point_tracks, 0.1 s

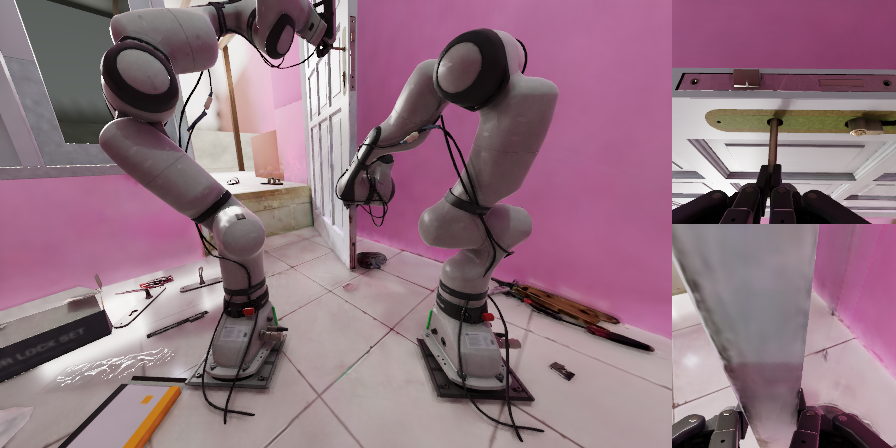R 73 -81 1013, -23 39 89, 95 -11 30, 39. L -25 -674 823, 42 -26 87, 2 96 28, 7. Camera 537, -2 -96 -28
0: (360.3, 193.3, 0.906)
1: (345.8, 207.1, 1.004)
2: (357.6, 206.0, 1.022)
10: (313.1, 29.1, 0.719)
11: (329.6, 49.8, 0.827)
12: (329.3, 41.3, 0.819)

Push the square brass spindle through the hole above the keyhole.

0: (360.5, 193.7, 0.900)
1: (349.8, 207.2, 1.004)
2: (353.8, 206.8, 1.010)
10: (313.8, 29.2, 0.719)
11: (330.2, 48.8, 0.826)
12: (330.0, 42.5, 0.820)
